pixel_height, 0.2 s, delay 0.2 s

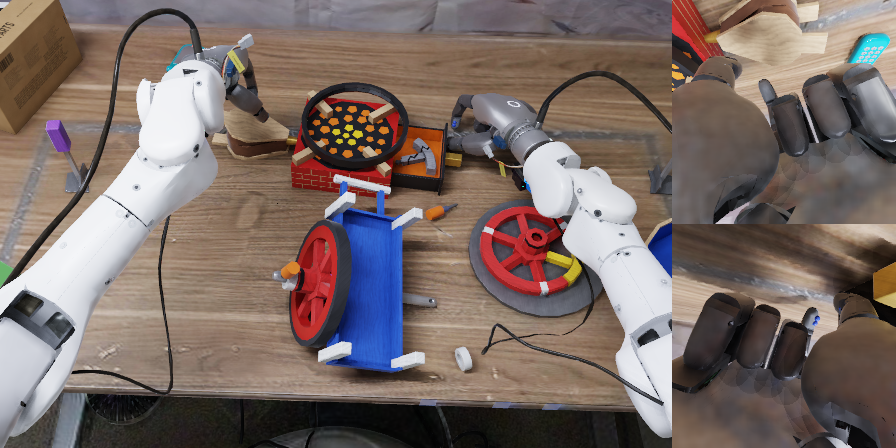R 206 829 752, -41 85 32, -35 18 -92, 21, tips -51 -145 237, -47 -173 236, -21 -141 139, -5 -146 136, 10 -155 126. L -114 736 718, 21 97 11, -41 -1 91, 25, tips -45 146 227, -45 179 226, -19 147 133, 3 148 132, 18 156 121. Camera 848, 1 83 56, 100 -1 0

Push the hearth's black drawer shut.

R416128018500499500502t500500500i500500500m500500500 L230104090500487498502t500500500i500499500m500500500r500500500
